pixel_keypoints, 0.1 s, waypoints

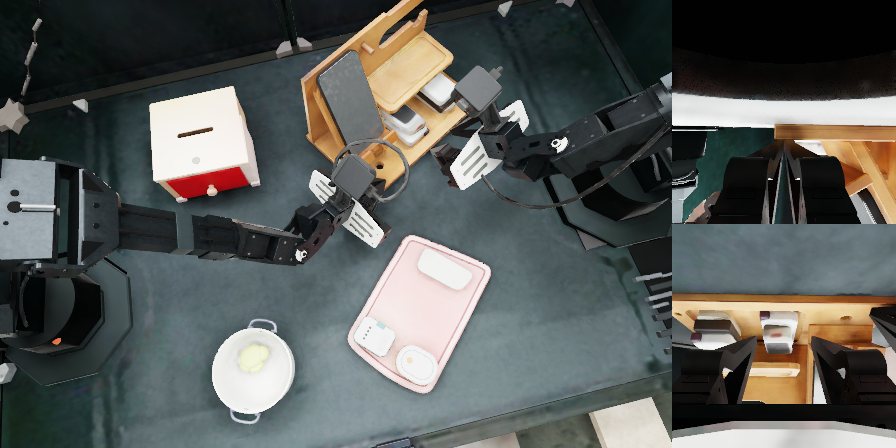R 177 -132 662, -46 -25 85, -71 68 -19, 48. L 76 -68 697, 68 -49 55, -70 -66 27, 0. Camera 665, -5 -32 -95

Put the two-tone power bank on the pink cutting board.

R664378508621350509591392507 L493498526534445531542456532
